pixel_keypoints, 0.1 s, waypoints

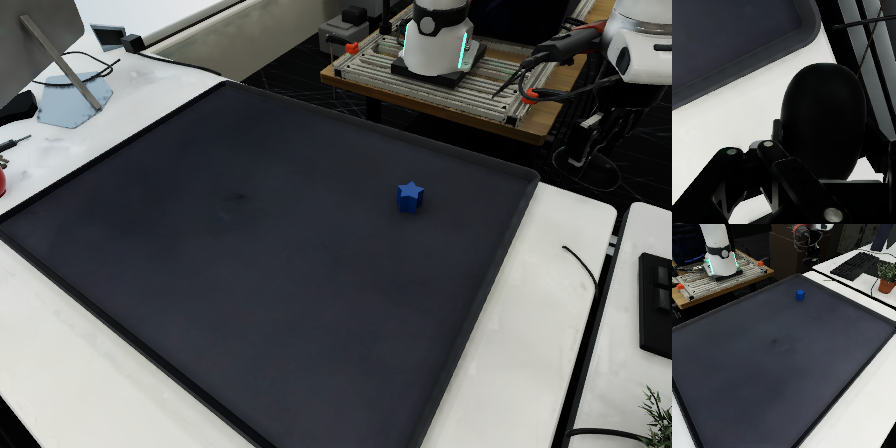R 385 -92 582, 6 67 74, 86 -42 30, 59. Camera 488, -6 -66 -75

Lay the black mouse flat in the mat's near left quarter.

R759279511717395522732381502
